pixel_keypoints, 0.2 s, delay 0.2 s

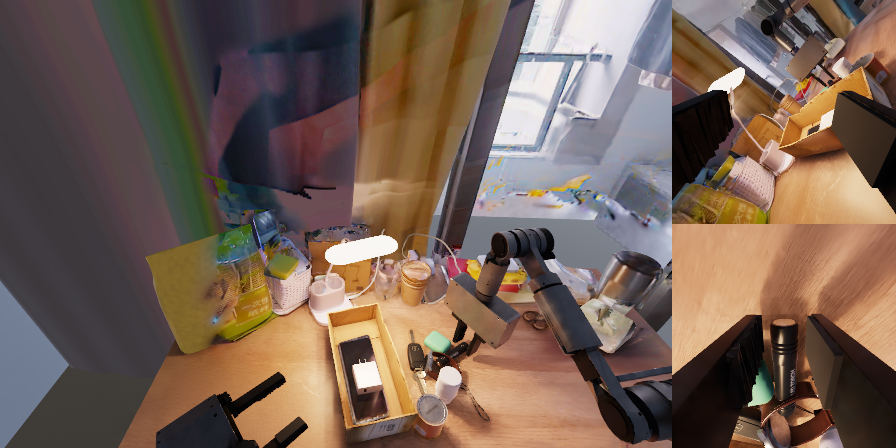R 307 281 757, -1 82 57, 51 49 -70, 30. L -78 281 498, 78 -39 48, 40 91 8, 72. Base. Camera 688, 0 -82 -57

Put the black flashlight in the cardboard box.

R641629506618666508637693502 L376852500 B500500500
